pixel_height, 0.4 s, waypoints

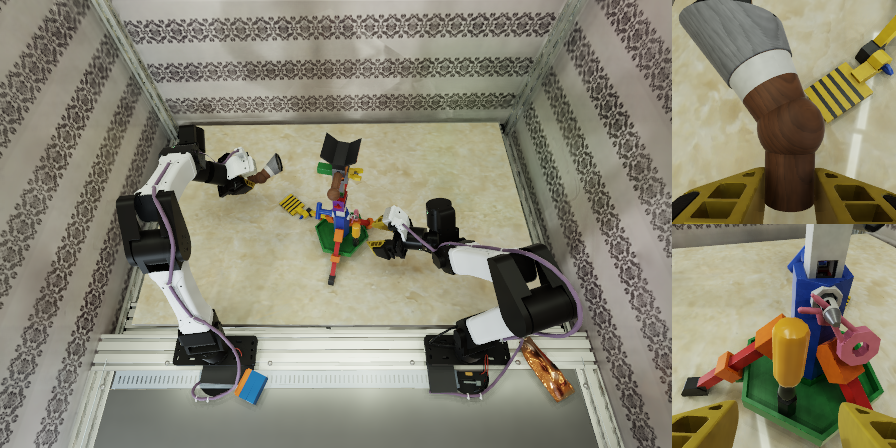R 81 849 440, -90 34 29, 31 1 95, 52. L -264 833 608, 59 73 33, 23 24 -94, 24. Camera 966, -2 87 49, 100 2 0

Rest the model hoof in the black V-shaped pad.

R375235117500500500499 L268153269497459447476
